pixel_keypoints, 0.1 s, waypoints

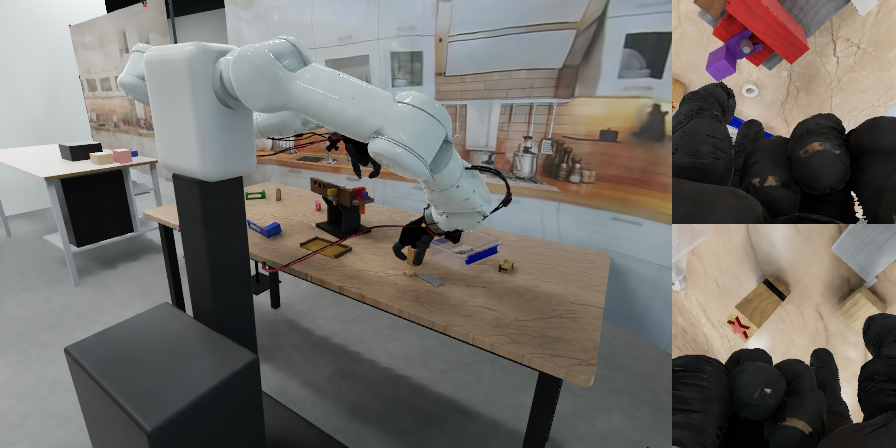R 203 97 1024, 1 94 34, 55 28 -79, 31, tips -10 -128 194, -12 -172 193, 6 -121 123, 17 -127 123, 27 -118 106. L 94 -148 1181, 4 100 5, 95 -5 30, 21, tips -2 120 195, -10 155 199, 3 115 136, 20 117 137, 34 114 113. Camera 485, 0 -94 -34

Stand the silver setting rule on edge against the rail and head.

R576496502566553505581564500t500500500i500500500 L528372498537430501523430499t501501500i500499500m500500500l500500500
